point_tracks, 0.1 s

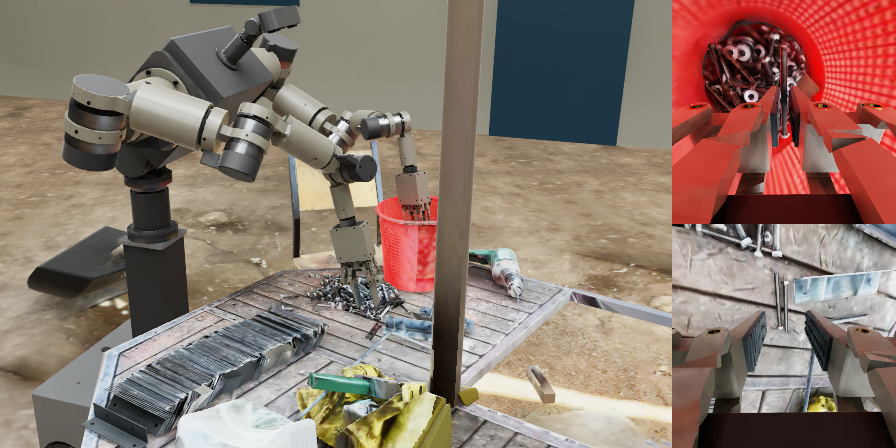R 71 173 1772, 24 94 24, 89 -11 -45, 33. L 220 44 2038, 15 98 15, 60 3 -80, 7. Camera 852, 0 -94 -34
0: (355.0, 250.7, 1.743)
1: (356.6, 300.7, 1.783)
2: (377.7, 299.2, 1.760)
10: (413.7, 196.0, 2.020)
11: (423.5, 241.2, 2.027)
12: (416.4, 240.7, 2.049)

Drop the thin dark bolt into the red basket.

0: (354.9, 250.7, 1.743)
1: (356.5, 300.7, 1.784)
2: (377.8, 299.2, 1.760)
10: (413.6, 195.8, 2.020)
11: (425.2, 241.1, 2.022)
12: (414.7, 240.4, 2.054)
